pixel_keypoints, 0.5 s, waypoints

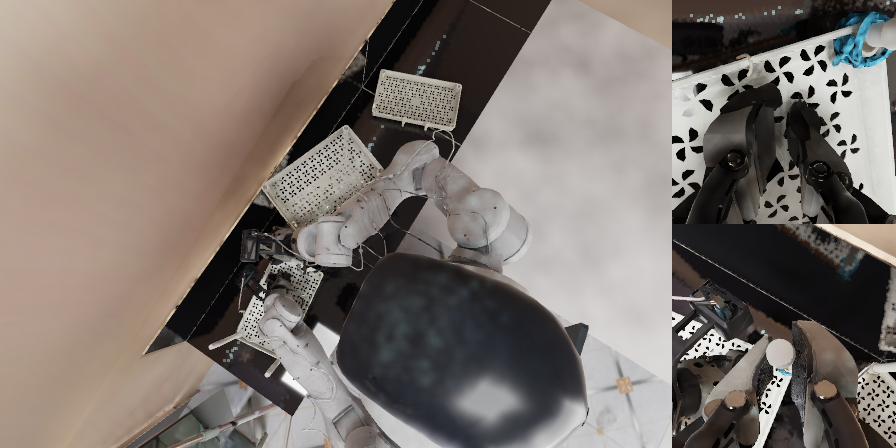R -190 58 924, -78 9 62, 4 -98 18, 10. L -176 158 1138, -16 -33 93, 60 -78 -17, 3. Camera 1196, 0 -18 -98

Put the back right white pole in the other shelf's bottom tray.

R455528476419538473420526471 L445607505448573505441584506
